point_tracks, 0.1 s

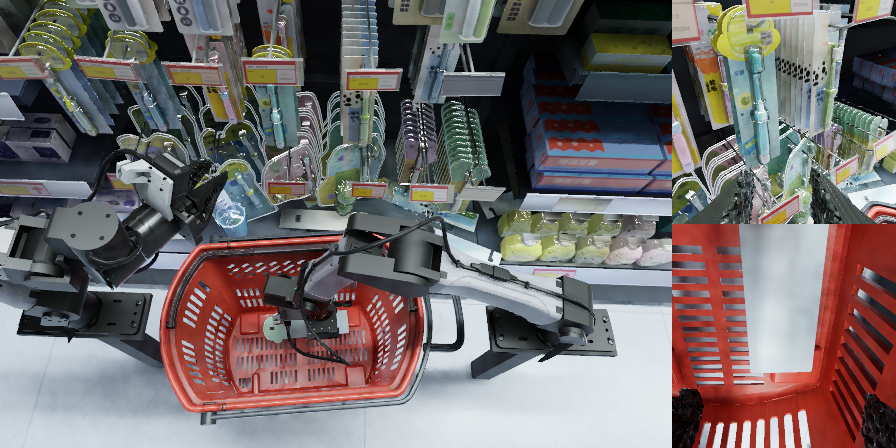R -25 210 1074, 8 37 93, -7 -93 37, 77. L -172 -70 652, 59 -67 45, 80 54 -25, 31. Camera 1222, 2 -44 -90
0: (319.0, 304.7, 0.963)
1: (326.3, 336.8, 1.056)
2: (323.6, 294.8, 1.092)
10: (145.9, 231.8, 0.599)
11: (226.1, 183.1, 0.646)
12: (199.2, 164.2, 0.659)

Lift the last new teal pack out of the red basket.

0: (317.0, 308.2, 0.983)
1: (324.9, 339.1, 1.076)
2: (322.0, 298.2, 1.112)
10: (145.7, 231.7, 0.599)
11: (226.1, 183.1, 0.646)
12: (198.9, 164.0, 0.659)
